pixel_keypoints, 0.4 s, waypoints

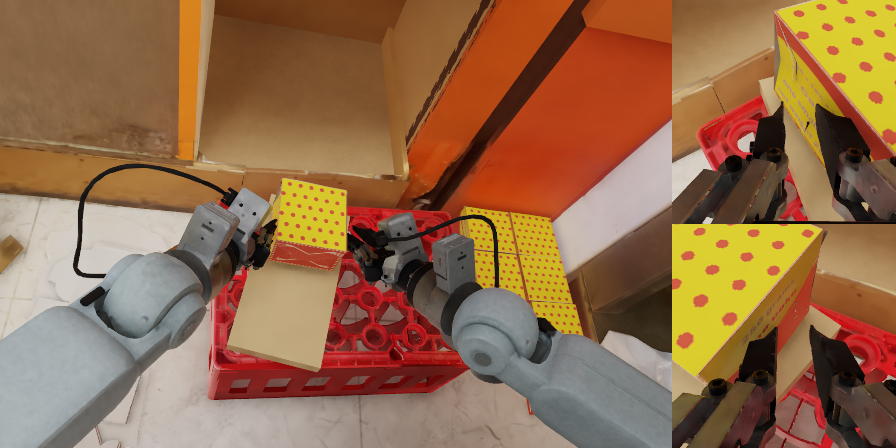R 22 13 858, -55 -38 75, 83 -34 44, 20. L -102 -9 829, 27 -29 92, 83 55 -8, 19. Camera 863, 24 -49 -84

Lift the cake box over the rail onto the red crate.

R561572508501529505524514508 L395545509442518508419495509
